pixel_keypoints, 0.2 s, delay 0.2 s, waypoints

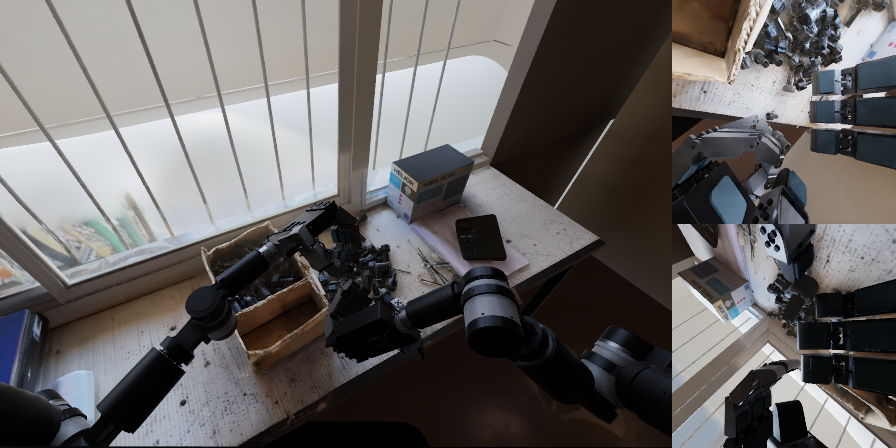R 90 170 724, 17 -61 78, 97 -4 -24, 12, tips -113 -69 128, -102 -102 122, -64 -102 118, -43 -121 112. L 32 87 689, 56 80 19, 26 -39 88, 36, tips -112 67 130, -104 107 130, -80 126 130, -57 145 123. Base. Camera 779, 0 -71 -71

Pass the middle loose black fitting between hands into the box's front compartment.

R531684488532611489542611488t499500500i500500501m500500500r500500500 L489499499522558496518575504t501500500i500500500m500500500 B500500500
